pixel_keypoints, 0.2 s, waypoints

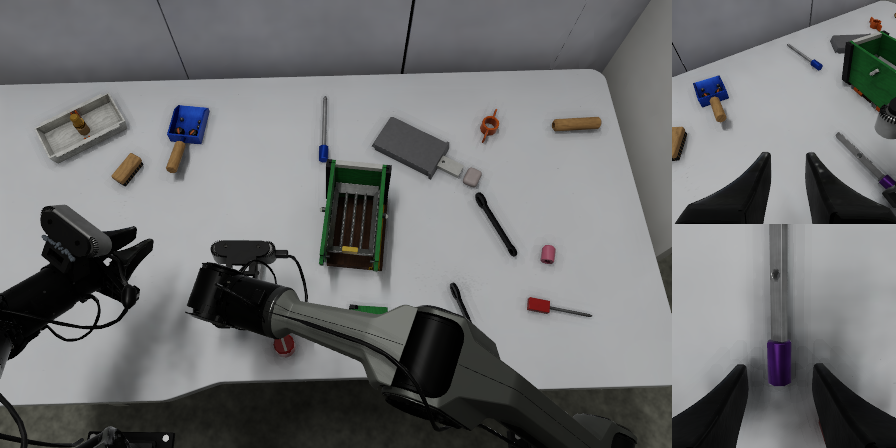R -127 133 838, 2 20 98, 100 1 -2, 43. L -275 24 747, 50 -42 76, 81 53 -25, 24. Camera 853, -1 -40 -92

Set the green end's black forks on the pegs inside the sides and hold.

R400620472394626476439626476 L225591500
